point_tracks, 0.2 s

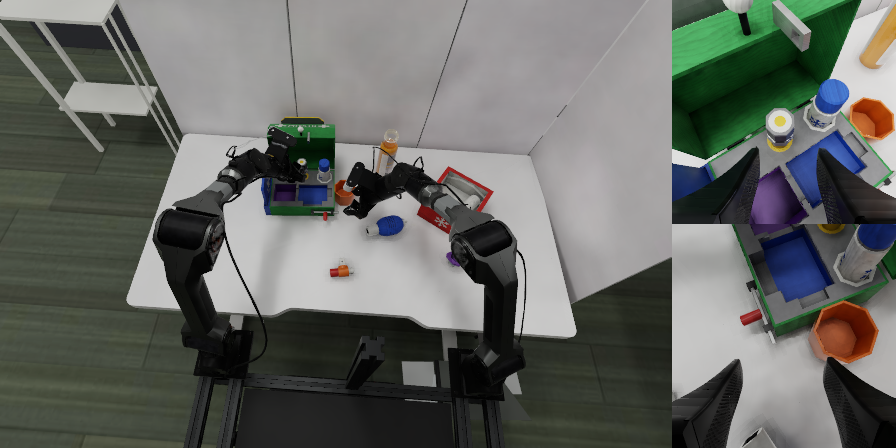R 46 -62 1019, -56 22 80, 37 -80 48, 62. L -117 -157 1009, 36 -12 93, 85 46 -27, 41. Camera 961, 2 -48 -88
0: (380.8, 189.0, 0.924)
1: (347.3, 213.2, 0.999)
2: (357.4, 190.8, 1.039)
10: (271.1, 166.5, 0.898)
11: (302.9, 172.2, 1.001)
12: (284.9, 163.0, 1.017)

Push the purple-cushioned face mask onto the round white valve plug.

0: (402.0, 195.4, 0.901)
1: (373.1, 224.1, 0.986)
2: (382.3, 200.4, 1.024)
10: (272.3, 183.2, 0.862)
11: (303.7, 195.3, 0.965)
12: (287.1, 182.1, 0.983)
